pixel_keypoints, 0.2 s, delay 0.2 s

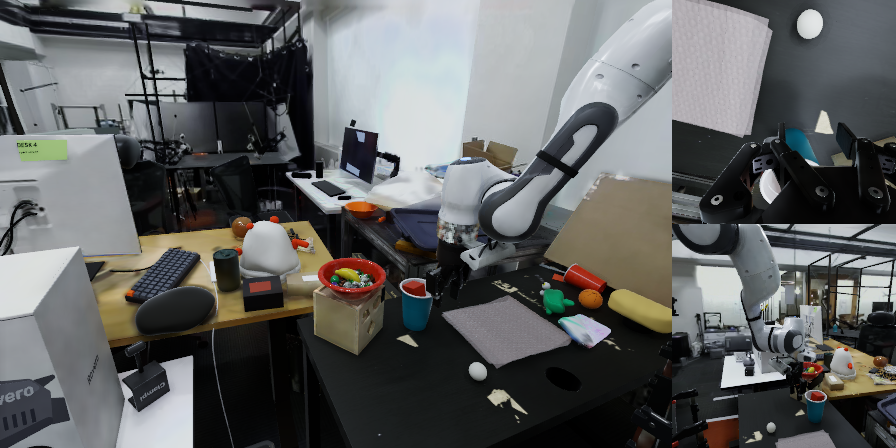R 271 186 803, -1 92 39, -85 20 -49, 59. Camera 597, 0 -94 -35

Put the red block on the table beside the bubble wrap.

R601518550606575545584590538
